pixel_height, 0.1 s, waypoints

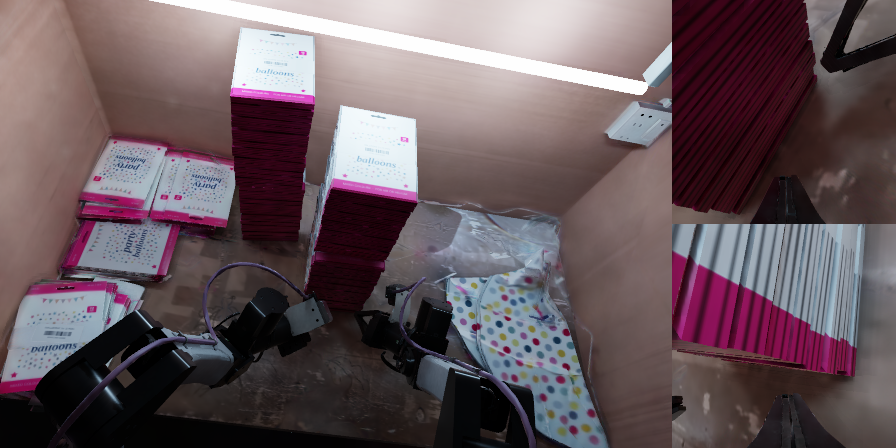R 184 844 329, -55 58 61, 78 62 11, 0. L 82 833 318, 71 52 48, 44 20 -88, 0. Camera 893, 13 83 55, 99 -15 0

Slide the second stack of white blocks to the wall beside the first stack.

R357319052503496501500 L309318046499498504500
